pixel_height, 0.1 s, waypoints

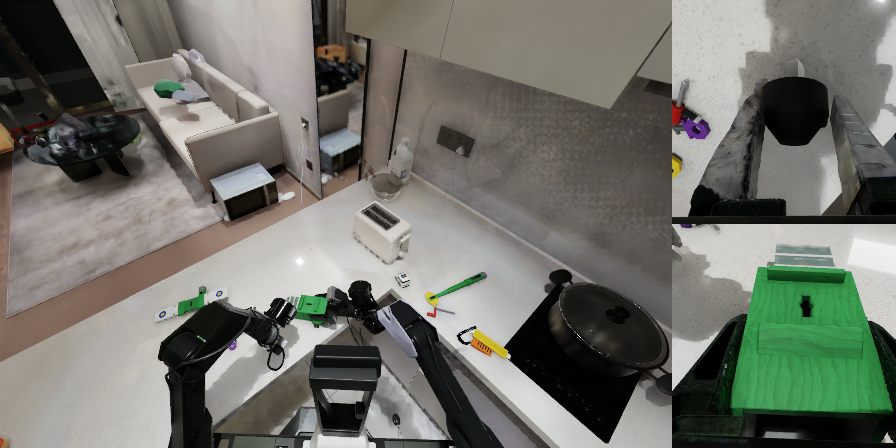R -75 903 478, -96 23 18, 19 0 98, 66. L -211 907 361, -15 95 28, 80 28 -53, 40. Camera 966, 0 72 70, 100 0 0

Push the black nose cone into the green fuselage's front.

R316306062501500503487 L271333085507511493487
